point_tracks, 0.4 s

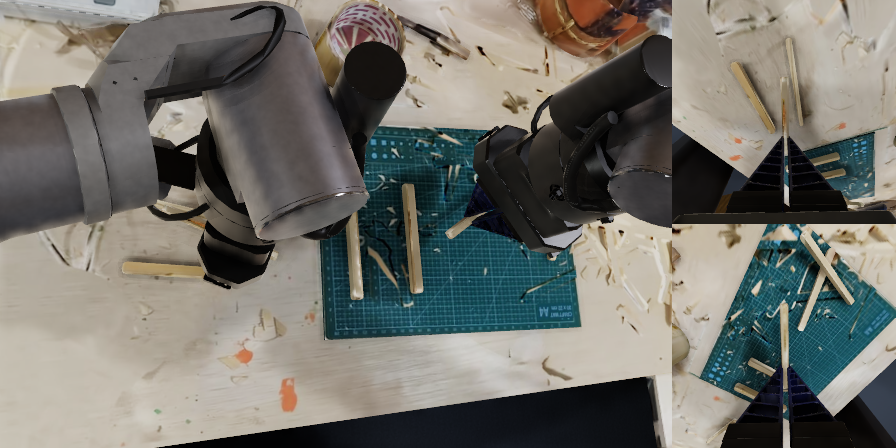R 142 -8 751, -28 15 95, 58 82 4, 8. L -83 15 679, -22 25 94, 32 -90 31, 7. Camera 703, 33 -21 -92
0: (539.4, 192.9, 0.637)
1: (468.0, 204.5, 0.751)
2: (483.6, 226.8, 0.752)
10: (262.2, 204.6, 0.566)
11: (250.4, 227.2, 0.684)
12: (240.0, 253.4, 0.675)

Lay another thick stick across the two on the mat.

0: (490.0, 176.1, 0.624)
1: (426.5, 195.5, 0.737)
2: (435.3, 213.7, 0.737)
10: (262.2, 204.5, 0.566)
11: (249.0, 230.2, 0.683)
12: (241.2, 249.9, 0.676)
